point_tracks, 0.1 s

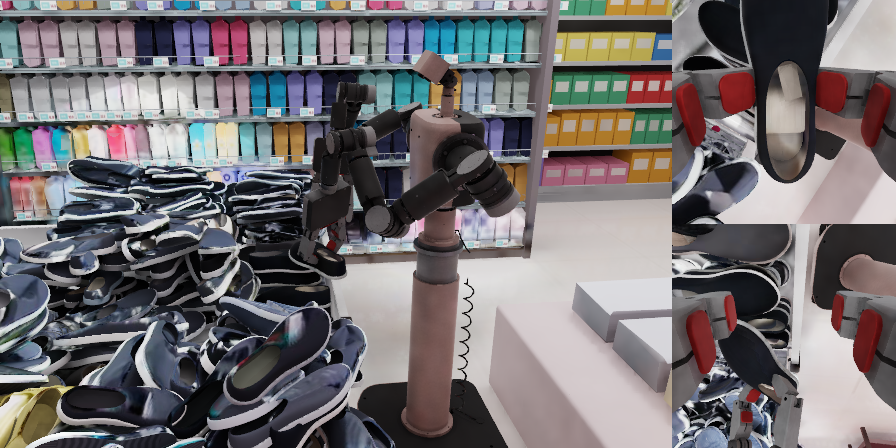R -21 -22 1982, -8 98 15, 99 7 11, 106. L -45 104 1818, -9 76 64, 78 -34 52, 23. Camera 1015, 0 -94 -34
0: (332.8, 181.9, 1.964)
1: (311.1, 216.3, 1.976)
2: (348.3, 218.9, 1.989)
10: (324.4, 228.2, 1.741)
11: (326.8, 255.1, 1.829)
12: (315.6, 260.3, 1.806)

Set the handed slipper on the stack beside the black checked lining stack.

10: (325.3, 226.7, 1.752)
11: (325.9, 255.1, 1.833)
12: (319.8, 257.4, 1.823)
